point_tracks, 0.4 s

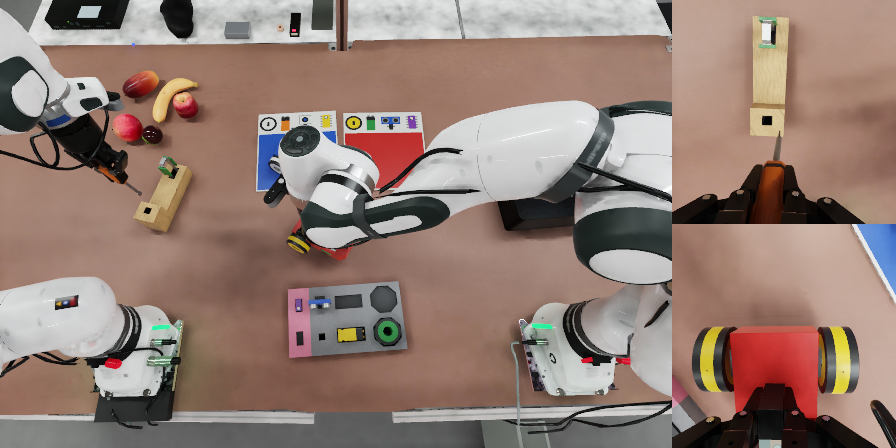R -48 8 888, 3 41 91, 49 -80 34, 19. L -497 -108 778, 1 50 86, 98 18 -11, 21. Camera 936, -2 -36 -93
0: (313.2, 206.0, 0.778)
1: (313.4, 233.3, 0.881)
2: (321.2, 221.1, 0.894)
10: (82.8, 138.0, 0.674)
11: (125.2, 177.6, 0.776)
12: (109.0, 174.7, 0.780)

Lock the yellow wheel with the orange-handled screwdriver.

0: (312.8, 211.0, 0.812)
1: (315.8, 233.4, 0.918)
2: (319.5, 227.3, 0.925)
10: (95.2, 158.3, 0.729)
11: (127.3, 192.3, 0.831)
12: (119.7, 190.5, 0.833)
